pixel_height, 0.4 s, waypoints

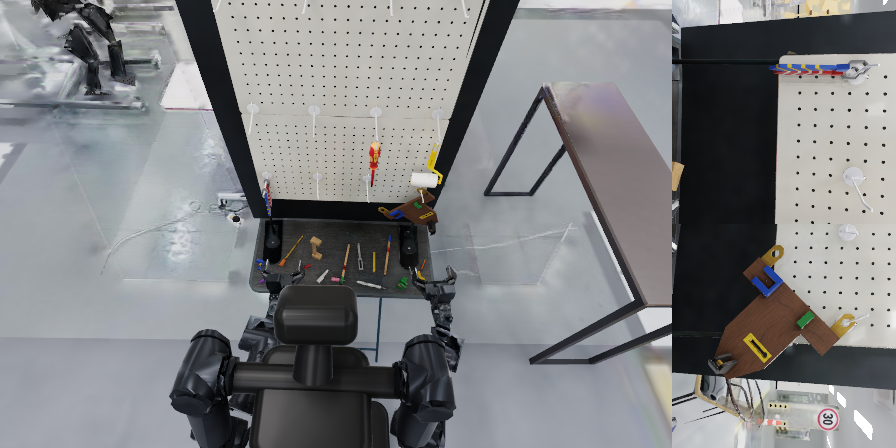R 337 1145 594, -6 -2 100, 100 -5 6, 107. L -173 1138 613, 5 5 100, 100 -2 -5, 107. Camera 1369, 0 83 55, 100 -1 0

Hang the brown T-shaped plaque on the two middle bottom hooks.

R431261223498503491489
